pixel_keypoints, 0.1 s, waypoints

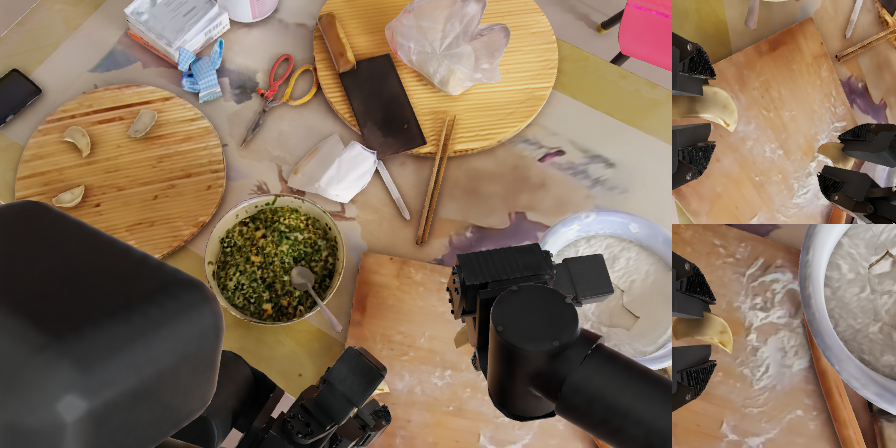R 190 155 910, 9 42 91, 14 90 -42, 24. L 34 226 884, 39 -4 92, 73 61 -29, 24. Camera 995, 0 -42 -91

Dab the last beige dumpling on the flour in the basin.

R683607461665627466672670468 L479783476529756480505727479
